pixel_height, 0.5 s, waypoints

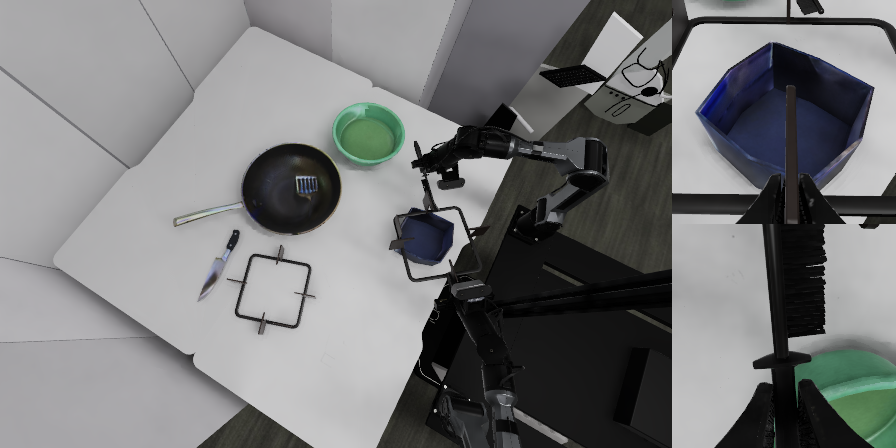R 265 898 461, -21 96 19, -96 -16 -24, 11. L 305 879 128, -13 58 80, 99 -1 16, 4. Camera 1095, 0 95 30, 100 0 0

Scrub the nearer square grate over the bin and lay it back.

R432166210497505506489 L450279213499497500496
